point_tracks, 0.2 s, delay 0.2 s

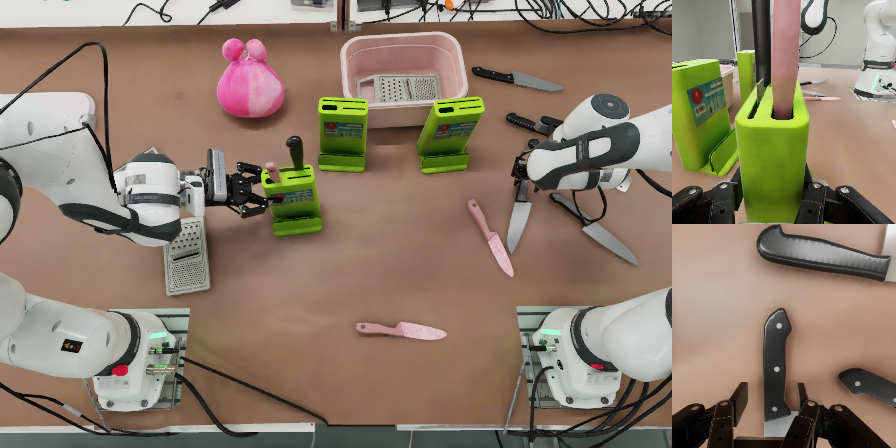R 520 -105 1086, 0 33 94, 94 33 -11, 50. L -144 -82 980, 93 -4 37, 16 93 -32, 49. Camera 1035, -1 -32 -95
0: (549.8, 164.3, 0.973)
1: (514.7, 181.2, 1.090)
2: (540.2, 189.4, 1.082)
10: (226.8, 190.9, 0.936)
11: (278.8, 203.3, 0.969)
12: (275.5, 178.0, 0.991)

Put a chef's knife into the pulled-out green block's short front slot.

0: (545.2, 167.0, 0.996)
1: (511.7, 183.6, 1.113)
2: (536.7, 191.3, 1.105)
10: (226.8, 190.8, 0.937)
11: (277.8, 195.8, 0.976)
12: (276.5, 185.1, 0.985)
